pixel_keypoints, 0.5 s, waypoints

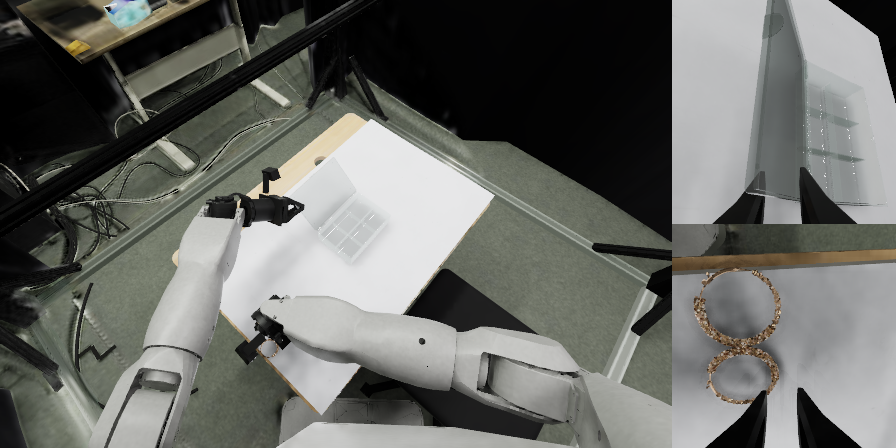R -140 248 817, -12 36 92, -71 -69 17, 19. L -102 -46 895, 74 -10 67, 67 22 -71, 21. Base. Camera 865, 0 -48 -87

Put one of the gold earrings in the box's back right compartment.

R443643513451662510438641511 L423480499468478497457472503 B500500500
